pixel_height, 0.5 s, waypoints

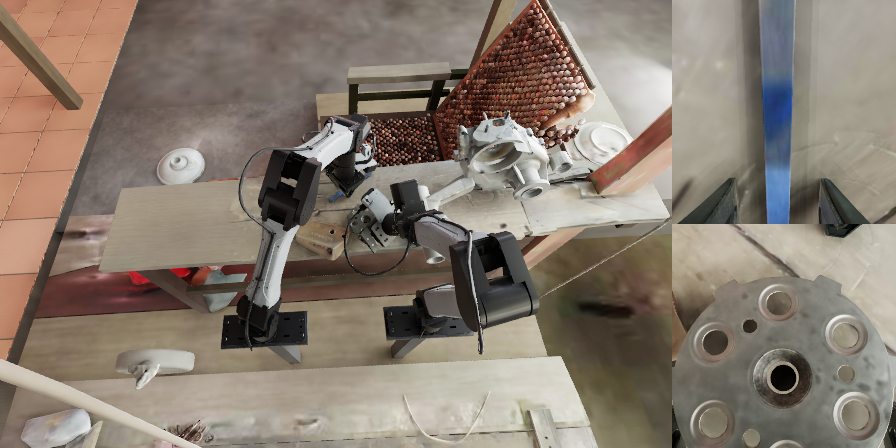R 81 849 437, -45 80 40, 67 1 74, 98. L 4 861 563, -1 100 -1, 62 0 -79, 40. Camera 876, -2 89 46, 100 2 0

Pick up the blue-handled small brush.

R373225027500500500454 L344189015500500500460
